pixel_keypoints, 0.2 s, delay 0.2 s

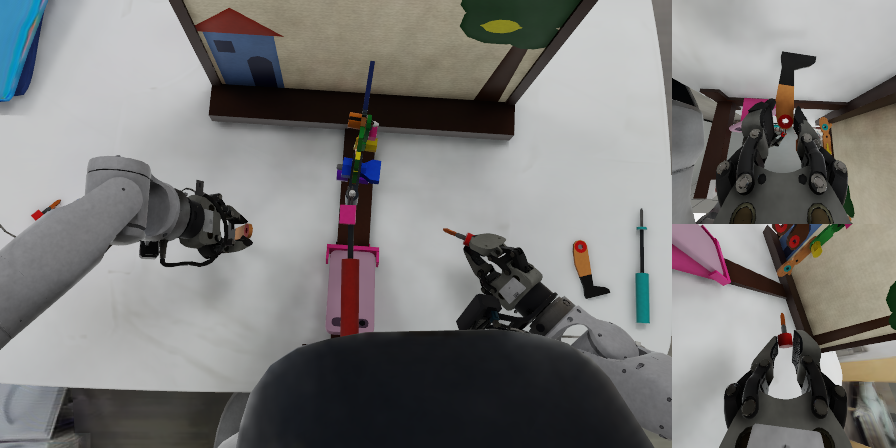R 218 33 976, -65 -66 36, 35 -69 -63, 20. L -156 12 985, 49 17 86, 0 -98 20, 23. Camera 1072, 0 -17 -99

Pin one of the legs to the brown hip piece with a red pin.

R669571503606502489610491499 L376455509436468492435487498
